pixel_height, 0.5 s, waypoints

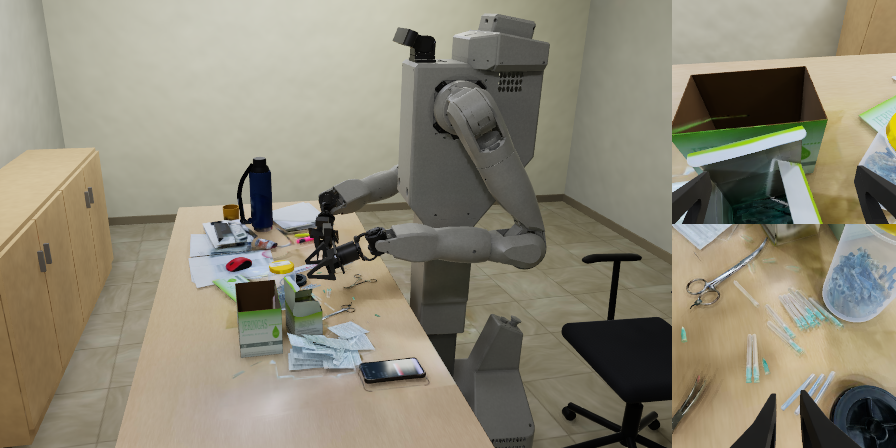R -53 797 1860, -12 66 -74, -99 -4 12, 15. L -74 704 1563, -93 36 -8, -8 1 100, 89. Camera 904, 0 34 94, 100 0 0

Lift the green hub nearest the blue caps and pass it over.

R323272070509467496501 L310267202
